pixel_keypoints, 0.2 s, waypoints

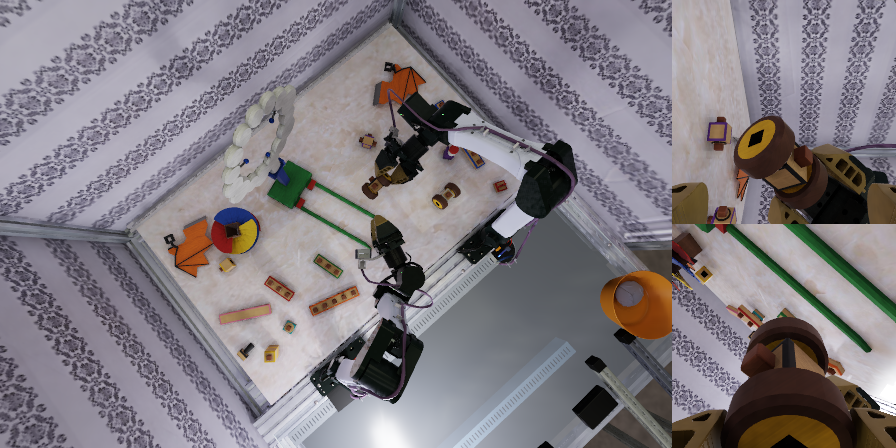R 136 -131 820, -63 60 49, 74 29 60, 51. L 112 -8 818, -45 -89 11, 0 -13 -99, 70. Camera 950, -1 -11 -99

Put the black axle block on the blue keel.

R581382501544426509550433480 L571540507546487490547485499
